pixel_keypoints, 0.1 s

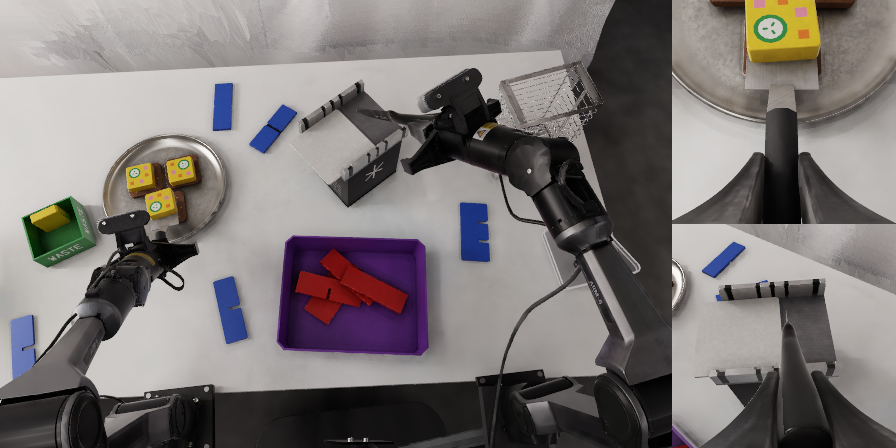R 129 -147 701, -46 -36 81, 80 -57 20, 16. L -328 47 872, -11 -18 98, 97 -25 6, 18. Camera 906, -2 -38 -93

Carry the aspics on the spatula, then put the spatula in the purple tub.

R643379496580359499591348494 L307564500330536499320539501
